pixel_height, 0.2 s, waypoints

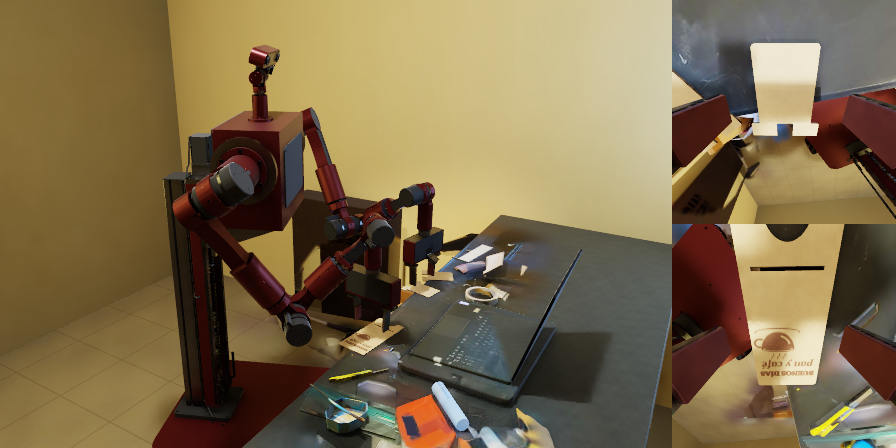R 99 818 1457, 0 100 0, 76 0 -66, 92. L 279 817 1744, 1 100 0, -69 1 -73, 92. Base. Camera 867, 0 34 94, 100 0 0

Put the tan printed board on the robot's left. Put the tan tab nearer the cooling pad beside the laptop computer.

R372322044500502499499 L423277046501499500500 B500500500
